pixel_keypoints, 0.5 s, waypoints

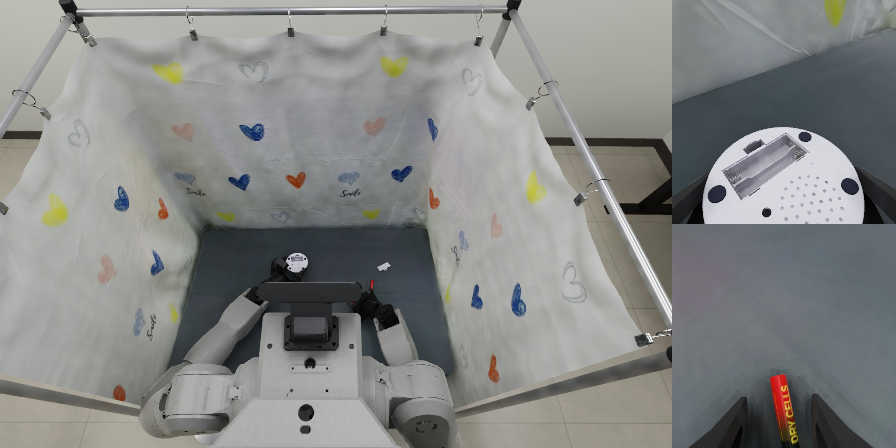R 68 293 1421, -50 -8 86, 73 -58 36, 37. L -157 158 1480, 61 -52 61, 78 53 -33, 85. Camera 1385, 2 -52 -86

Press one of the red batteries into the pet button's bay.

R534626507509622505522604508 L439587500467567504455552496
